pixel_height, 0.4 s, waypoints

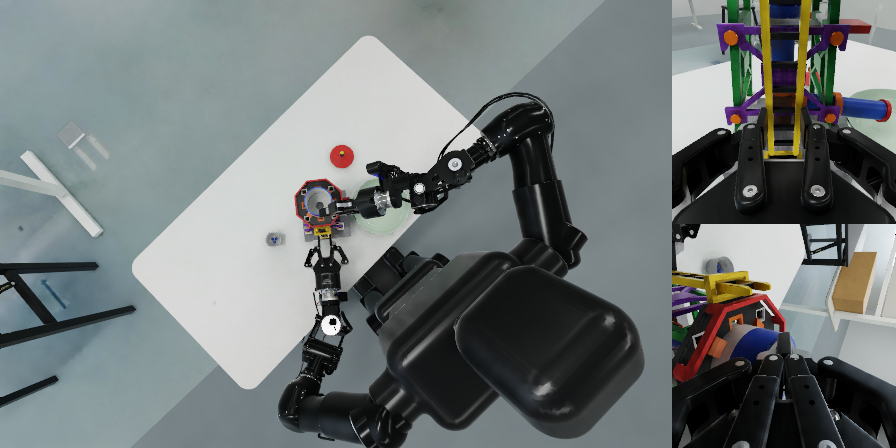R -39 889 121, -86 49 -10, -49 -87 -6, 0. L -44 1066 63, -9 22 97, 100 -1 9, 32. Camera 1173, -1 99 10, 100 1 0

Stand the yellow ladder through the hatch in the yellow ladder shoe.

R324212284500500500500 L324237100504499501496
